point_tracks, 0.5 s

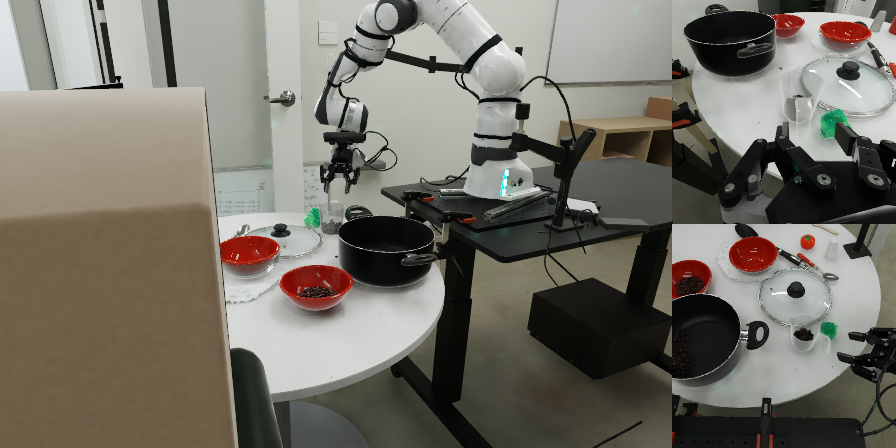R 2 -111 1530, -14 79 -59, -99 -6 15, 59. Camera 552, 0 -93 -36
0: (341.3, 163.4, 1.601)
1: (348.7, 190.4, 1.524)
2: (324.6, 189.2, 1.536)

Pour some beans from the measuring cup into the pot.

0: (340.4, 170.9, 1.575)
1: (348.3, 198.8, 1.498)
2: (323.8, 197.6, 1.509)
